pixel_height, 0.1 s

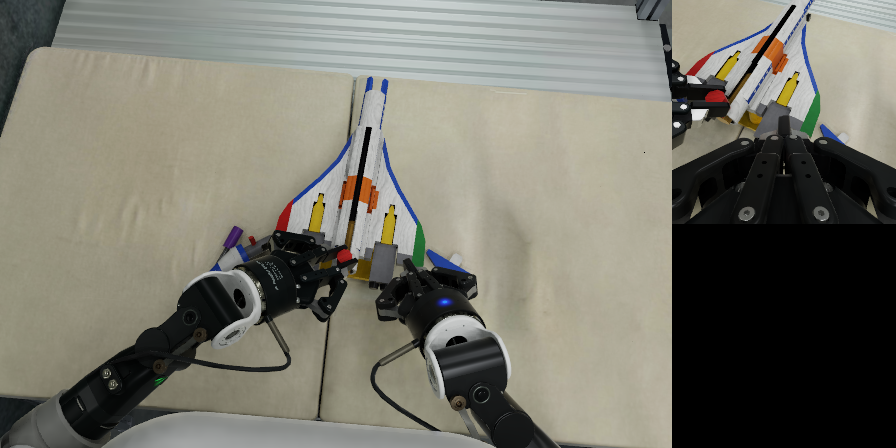R 95 778 271, -19 67 72, 97 0 25, 0. L 10 803 295, 71 52 48, -56 1 83, 21. Camera 962, 0 92 40, 100 0 0

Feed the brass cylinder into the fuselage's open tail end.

R409269184 L344254158500500500479
